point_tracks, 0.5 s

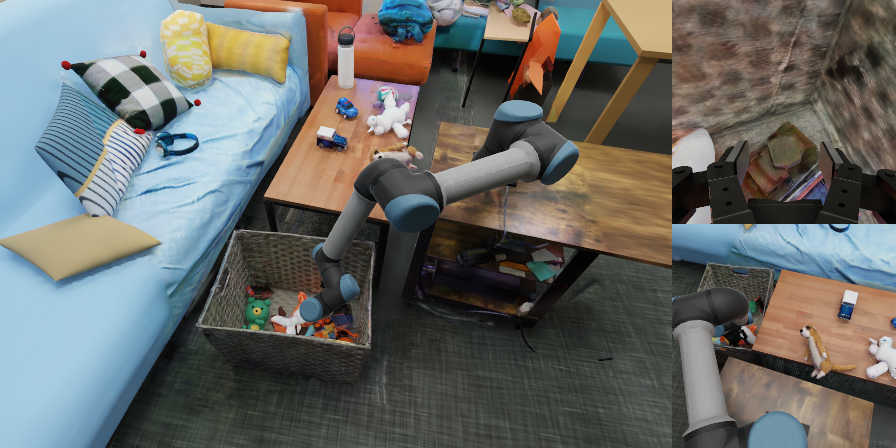R 13 304 1374, 32 12 94, 87 34 -34, 53. Camera 880, 0 -65 -76
0: (328.8, 305.3, 1.261)
1: (331.2, 298.5, 1.386)
2: (347.6, 306.4, 1.361)

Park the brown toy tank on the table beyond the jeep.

0: (331.3, 307.1, 1.296)
1: (333.5, 300.3, 1.421)
2: (349.4, 307.9, 1.396)
